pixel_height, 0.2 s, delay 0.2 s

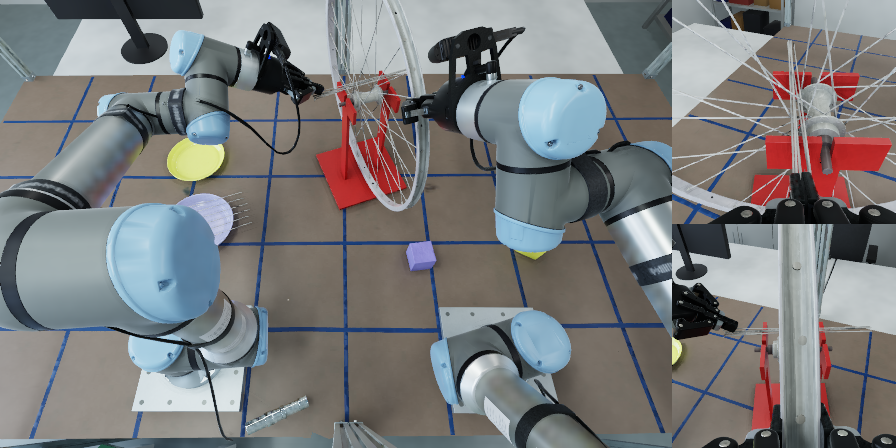R 142 451 472, -26 64 72, 94 0 34, 24. L -44 587 658, 77 56 30, 36 0 -93, 4. Camera 942, 0 89 46, 100 0 0

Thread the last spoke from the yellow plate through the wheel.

R418103491500500500476 L318089353500500502496
